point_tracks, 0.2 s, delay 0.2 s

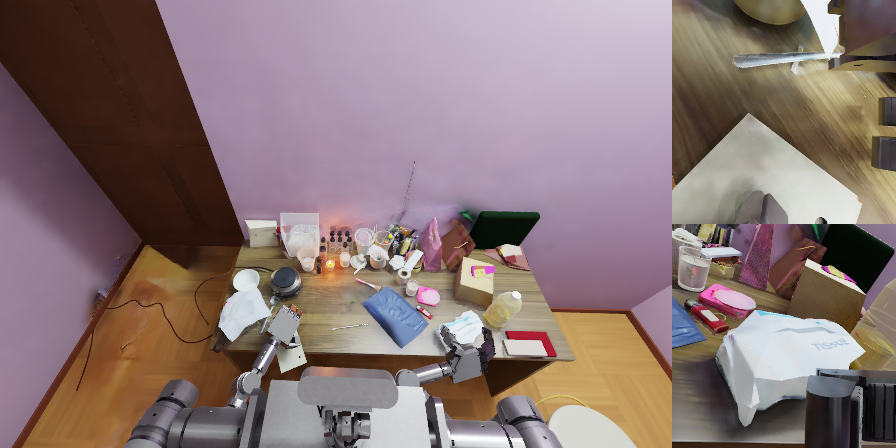R 461 414 1061, 4 -42 91, -95 -30 -10, 124, tips -60 -28 152, -103 -169 146, -78 -190 142, -6 -90 63. L -208 440 1200, -23 63 74, -4 -77 64, 76, tips -56 71 136, -74 155 130, -53 184 130, -11 105 33. Camera 1208, -1 -68 -74
0: (473.6, 363.8, 0.953)
1: (478.1, 340.8, 1.069)
2: (443.0, 330.6, 1.054)
3: (-0.060, -0.028, 0.152)
4: (-0.103, -0.169, 0.146)
5: (-0.078, -0.190, 0.142)
6: (-0.006, -0.090, 0.063)
10: (289.6, 317.9, 1.111)
11: (287.1, 317.9, 1.231)
12: (285.4, 340.8, 1.169)
13: (-0.056, 0.071, 0.136)
14: (-0.074, 0.155, 0.130)
15: (-0.053, 0.184, 0.130)
16: (-0.011, 0.105, 0.033)

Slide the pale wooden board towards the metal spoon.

0: (473.5, 363.8, 0.953)
1: (478.0, 340.8, 1.069)
2: (443.0, 330.6, 1.054)
3: (-0.060, -0.029, 0.152)
4: (-0.103, -0.170, 0.146)
5: (-0.079, -0.190, 0.142)
6: (-0.006, -0.090, 0.064)
10: (291.4, 316.0, 1.116)
11: (289.1, 315.8, 1.237)
12: (287.4, 339.5, 1.173)
16: (-0.011, 0.105, 0.032)
